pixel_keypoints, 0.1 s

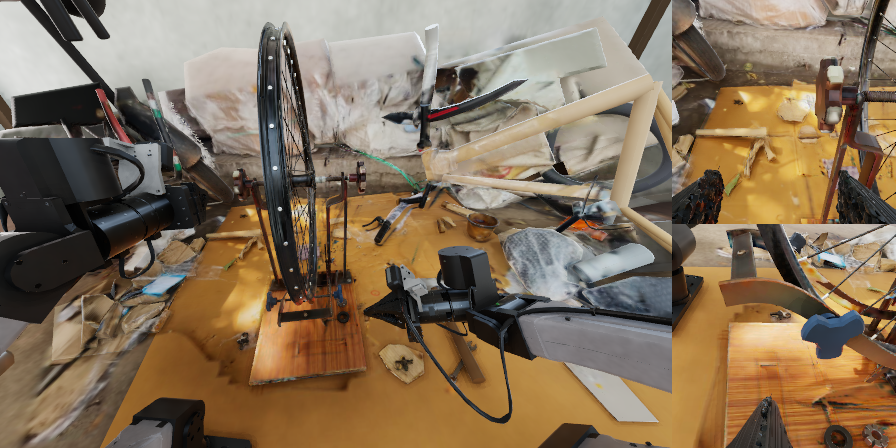R 68 175 433, -94 20 27, 10 -61 78, 0. L -275 -50 404, -6 -35 94, 100 -8 4, 57. Camera 556, -4 -85 -52

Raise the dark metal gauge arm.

R606642505543664505543650508 L303491500373458500334462501
